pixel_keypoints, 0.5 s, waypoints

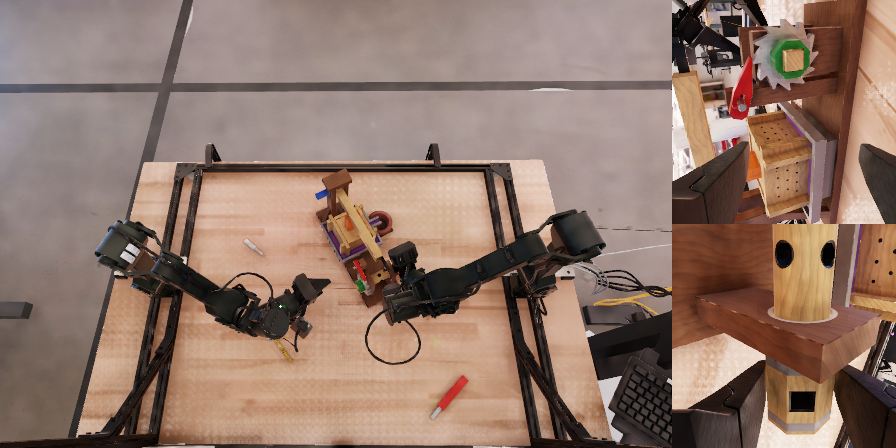R 160 107 1014, -25 -29 92, -34 -87 -37, 32. L -34 151 967, 78 -33 53, -32 51 80, 57. Camera 1043, -1 -43 -90

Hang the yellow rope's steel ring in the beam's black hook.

R585595499565574497561555501 L426636465455637488470598518
